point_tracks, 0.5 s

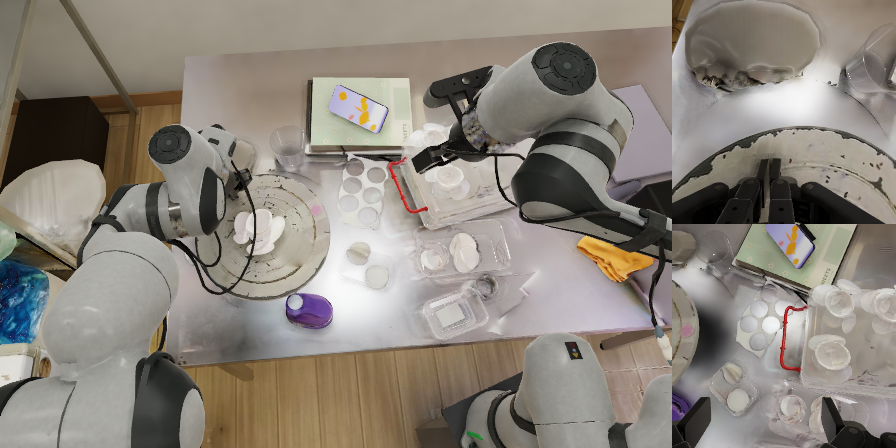R 192 -114 870, -18 17 97, 92 -32 23, 90. L -234 -67 1082, 7 16 99, 91 -41 0, 7. Camera 1100, 0 -40 -92
0: (471.5, 139.5, 0.754)
1: (414.9, 170.7, 0.857)
2: (467.0, 153.1, 0.883)
10: (216.4, 181.5, 0.963)
11: (238.3, 191.9, 1.082)
12: (227.6, 196.8, 1.082)

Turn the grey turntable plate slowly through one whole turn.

0: (471.4, 139.5, 0.754)
1: (414.8, 170.8, 0.857)
2: (466.8, 153.1, 0.883)
10: (245.1, 165.9, 0.976)
11: (263.0, 179.1, 1.094)
12: (252.3, 183.9, 1.093)
